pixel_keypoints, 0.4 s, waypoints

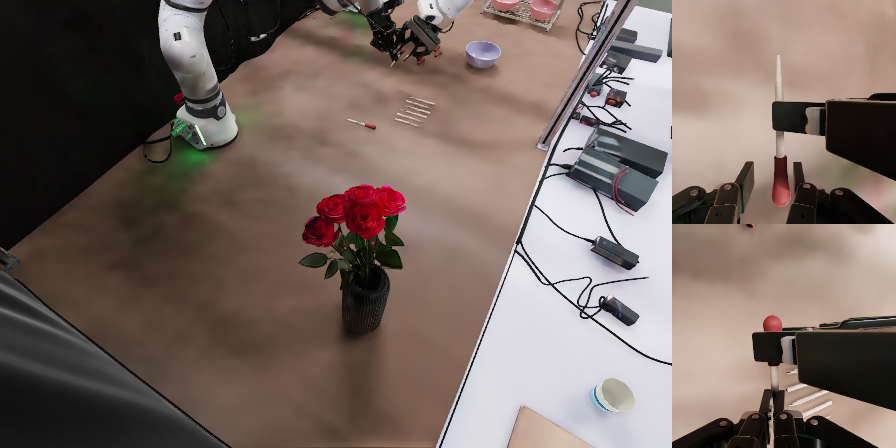R 209 -599 1307, 47 69 55, 73 4 -68, 5. L 246 -624 1337, -50 28 82, -73 -65 -22, 36. Camera 869, 0 -56 -83

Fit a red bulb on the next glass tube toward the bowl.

R540214473549266480551266485 L602180543577213544587225539
